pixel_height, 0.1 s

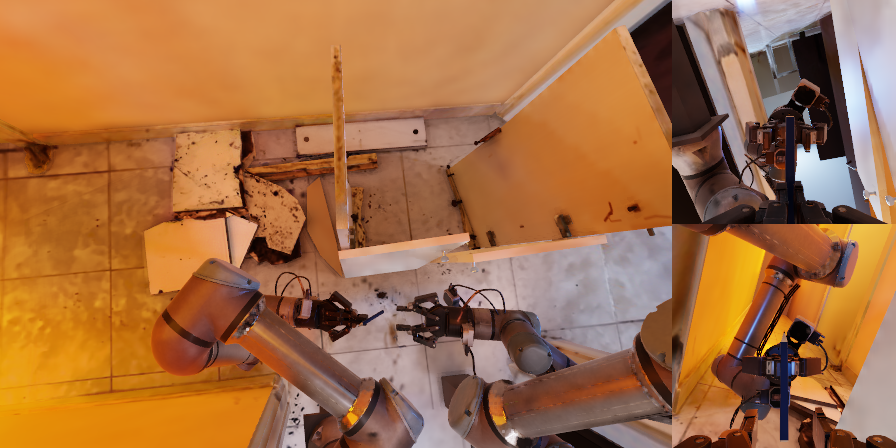R 210 947 -105, -97 23 6, -1 -27 96, 45. L 112 938 -107, 96 -28 -8, -1 -27 96, 7. Camera 1241, 5 99 14, 100 -5 0

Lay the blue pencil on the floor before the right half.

R396317291500500500501 L366320305500500500493
